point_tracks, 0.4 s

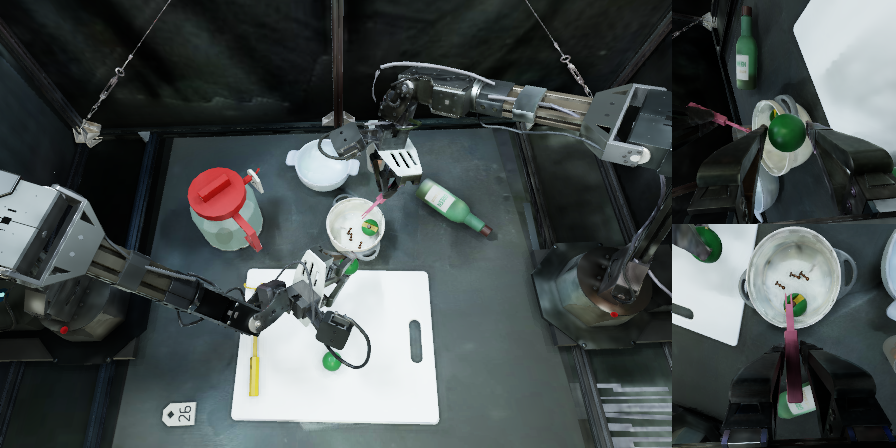R 91 -62 787, -14 69 71, -27 -72 64, 13. L 22 76 770, 71 -26 65, -23 79 57, 35. Camera 811, -1 -44 -90
0: (400.8, 136.7, 0.701)
1: (387.9, 196.7, 0.777)
2: (381.9, 184.9, 0.797)
10: (297.1, 290.0, 0.691)
11: (344.4, 276.8, 0.785)
12: (352.0, 254.8, 0.754)

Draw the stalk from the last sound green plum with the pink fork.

0: (381.8, 161.9, 0.680)
1: (379.7, 204.9, 0.781)
2: (376.1, 196.1, 0.790)
10: (300.5, 292.2, 0.684)
11: (352.2, 290.9, 0.770)
12: (356.2, 265.2, 0.754)
